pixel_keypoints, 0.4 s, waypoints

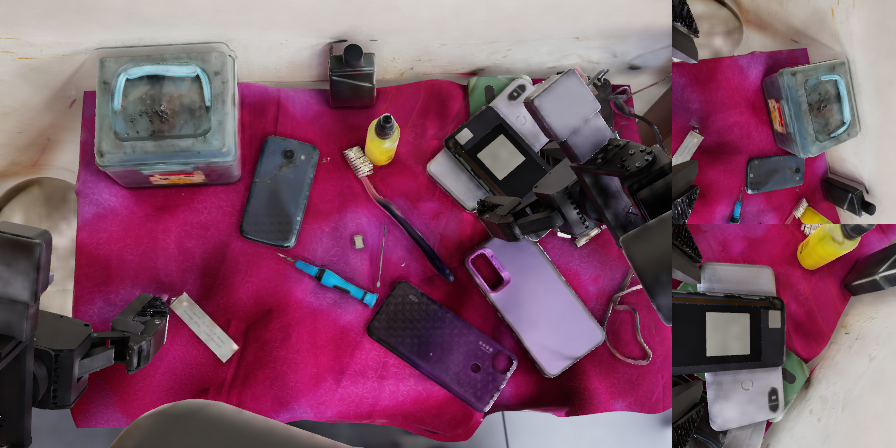R 197 -56 932, -32 -16 93, 76 -63 15, 82. L -215 53 763, 13 -35 93, 98 21 -5, 82. Camera 912, 0 -23 -97

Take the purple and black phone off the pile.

R735441501647454503698391499
